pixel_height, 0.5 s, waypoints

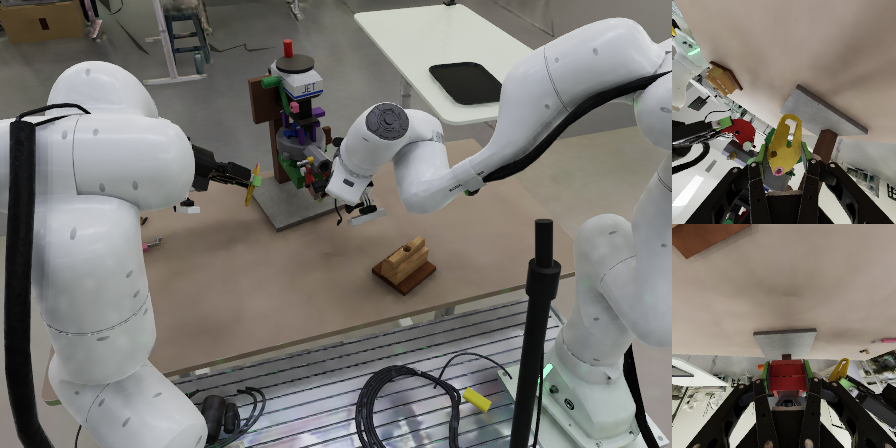R -13 677 870, -28 82 50, -88 -2 -47, 55. L -198 683 919, 77 57 28, -61 52 60, 55. Camera 834, 0 66 75, 100 0 0

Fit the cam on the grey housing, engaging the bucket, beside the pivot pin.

R331193157500500500460 L279173195497463455460
